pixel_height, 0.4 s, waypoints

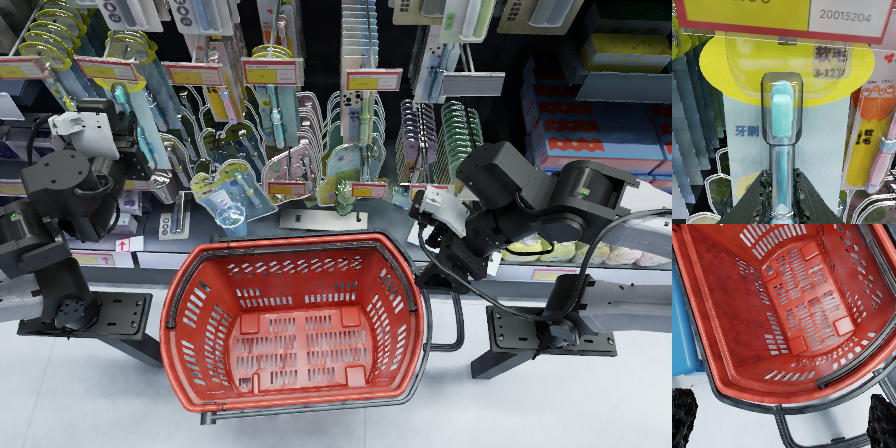R 149 654 262, -57 82 -7, 33 30 90, 82. L -305 564 453, 6 10 99, 100 -1 -6, 13. Camera 1222, 1 90 44, 100 -2 0

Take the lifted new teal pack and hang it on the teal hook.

R428262568500500500499 L127115661499498501487
